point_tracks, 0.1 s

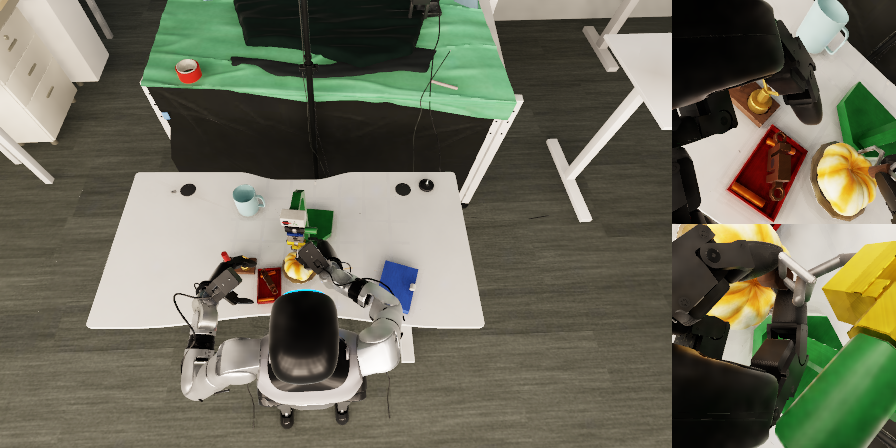R -113 96 1163, -86 17 48, 11 -86 50, 14, tips 4 73 129, 3 95 124, -44 44 62. L -233 161 1073, 76 30 58, 5 86 -51, 92, tips 7 -24 131, 7 -134 134, -33 -36 59. Camera 1157, 0 -50 -86
0: (332.9, 250.3, 1.106)
1: (298.0, 260.8, 1.155)
2: (299.8, 250.7, 1.172)
3: (0.004, 0.073, 0.129)
4: (0.003, 0.095, 0.124)
5: (-0.044, 0.044, 0.062)
10: (212.4, 272.0, 1.003)
11: (251.7, 300.9, 1.044)
12: (254.1, 263.3, 1.101)
13: (0.007, -0.024, 0.131)
14: (0.007, -0.134, 0.134)
15: (-0.033, -0.036, 0.059)

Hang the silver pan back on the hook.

0: (332.7, 251.3, 1.108)
1: (298.5, 260.1, 1.160)
2: (299.5, 254.2, 1.170)
10: (212.4, 272.0, 1.004)
11: (251.6, 301.8, 1.043)
12: (254.1, 262.4, 1.103)
13: (0.007, -0.025, 0.131)
